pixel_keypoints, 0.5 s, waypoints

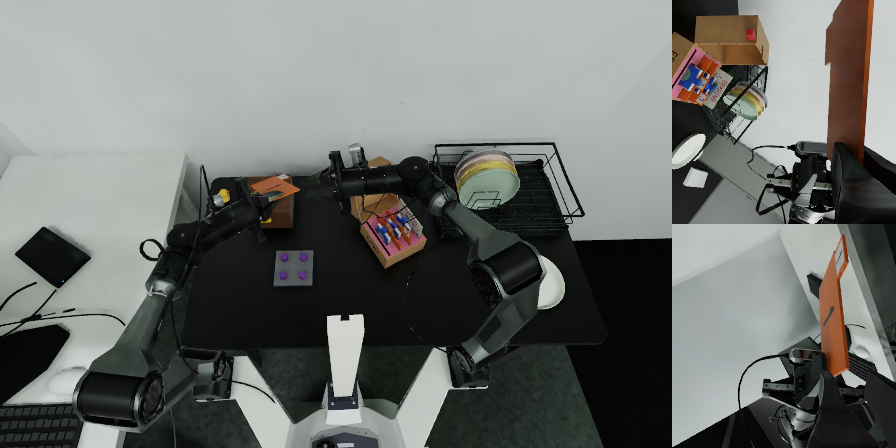R -58 -81 813, -96 5 26, 19 83 53, 23. L -128 -59 813, 66 -45 60, -17 -87 -47, 3. Camera 1078, -1 -51 -86

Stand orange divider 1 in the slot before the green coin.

R527437505471432508475454503 L395496496441453496442463493
